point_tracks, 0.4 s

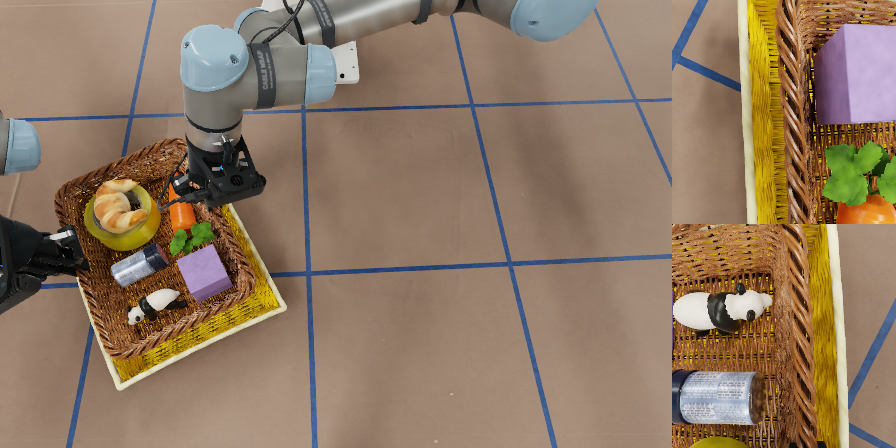R -421 69 702, 19 31 93, -86 51 1, 15. L -215 -38 756, -24 51 83, -85 31 -44, 16. Camera 803, 3 -43 -90
0: (11.3, 248.0, 0.590)
1: (86.4, 261.1, 0.702)
2: (67.8, 272.3, 0.702)
10: (213.8, 158.6, 0.657)
11: (203.5, 205.2, 0.748)
12: (223.3, 199.3, 0.764)

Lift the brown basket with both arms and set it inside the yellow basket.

0: (23.4, 252.7, 0.611)
1: (90.4, 266.8, 0.723)
2: (80.2, 272.9, 0.723)
10: (218.1, 166.9, 0.676)
11: (211.9, 210.0, 0.771)
12: (222.7, 206.8, 0.779)
